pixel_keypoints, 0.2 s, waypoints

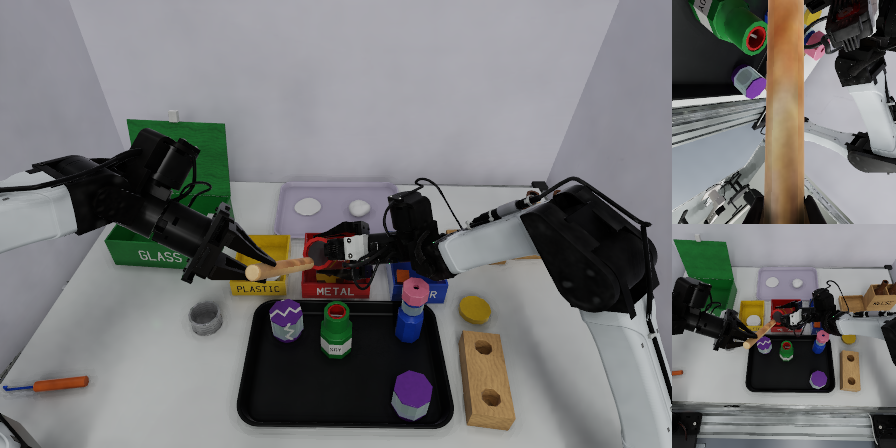R -26 57 795, -95 11 29, 8 99 -12, 59. L -100 60 572, 83 46 30, 51 -86 -9, 22. Camera 677, 1 -75 -66

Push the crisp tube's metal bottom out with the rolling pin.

R549536500486530497487560503 L332553425412621473401634474
